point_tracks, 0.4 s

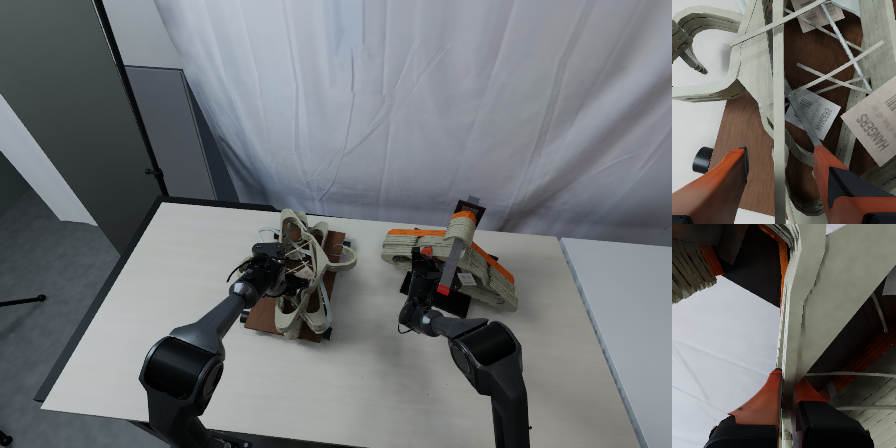R 260 79 997, 31 -67 68, 42 74 53, 6. L -152 173 939, -3 34 94, 100 -4 5, 50. Camera 946, 2 -66 -75
0: (422.2, 285.4, 0.916)
1: (427.2, 248.8, 0.990)
2: (429.8, 255.1, 1.004)
10: (272.2, 280.4, 0.826)
11: (291.8, 288.5, 0.940)
12: (265.2, 289.8, 0.937)

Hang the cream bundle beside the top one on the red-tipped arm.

0: (422.2, 284.3, 0.915)
1: (427.6, 248.1, 0.990)
2: (429.4, 253.0, 1.001)
10: (272.3, 280.4, 0.826)
11: (291.8, 288.5, 0.940)
12: (265.3, 289.8, 0.937)
